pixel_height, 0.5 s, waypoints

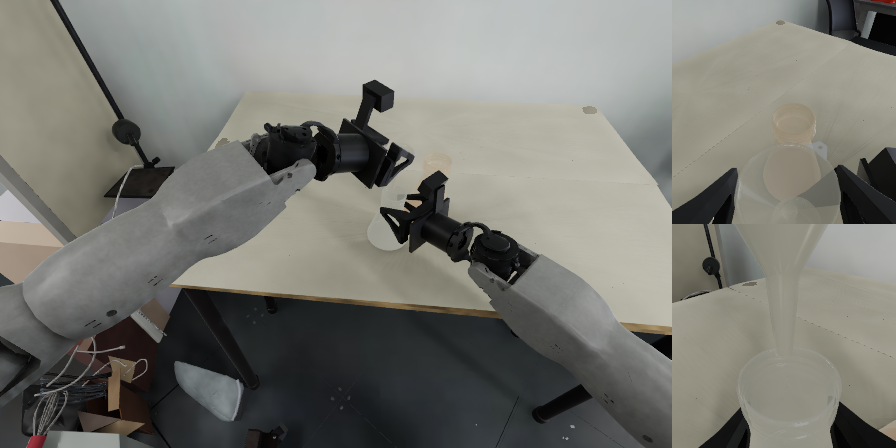R 110 464 464, -64 17 75, 76 0 65, 47. L 98 338 470, 78 34 53, 56 0 -83, 60. Camera 560, -1 74 67, 100 1 0

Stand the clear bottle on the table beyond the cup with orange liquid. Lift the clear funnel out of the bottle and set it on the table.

R397207107500501500495 L372129234488505525495
